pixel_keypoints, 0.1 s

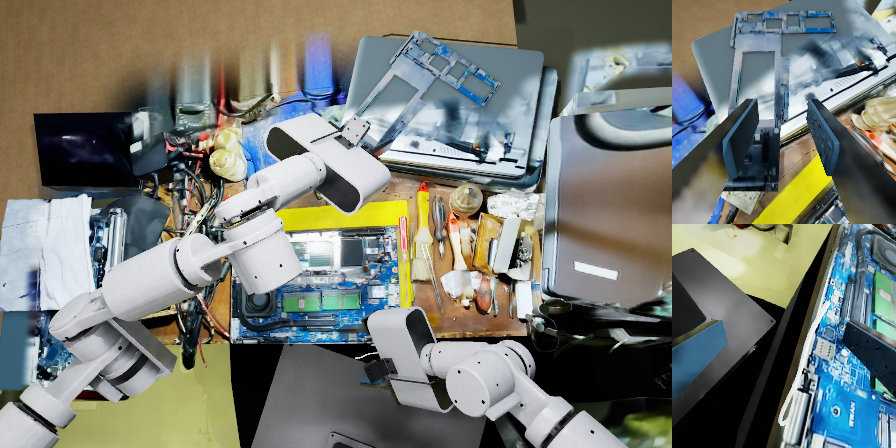R 37 235 847, -58 19 79, -38 -92 -7, 94. L 61 -139 757, 52 -38 77, 76 62 -21, 38. Camera 889, -16 -16 -97

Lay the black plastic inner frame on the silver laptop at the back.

R567701486533740489509654489 L499401500551386501525357500
